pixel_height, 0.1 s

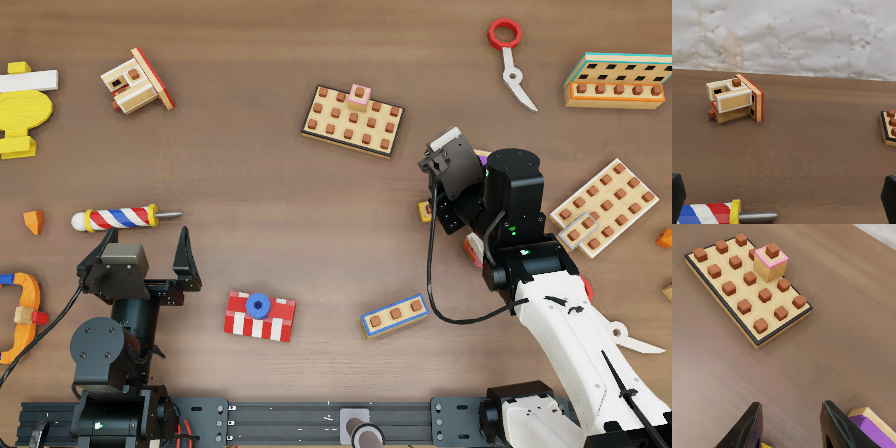R 158 758 316, -31 61 73, 83 -21 52, 31. L -245 738 210, 2 14 99, 100 -5 -1, 96. Camera 896, 1 96 29, 100 -1 0

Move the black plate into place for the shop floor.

R420161129485480489499
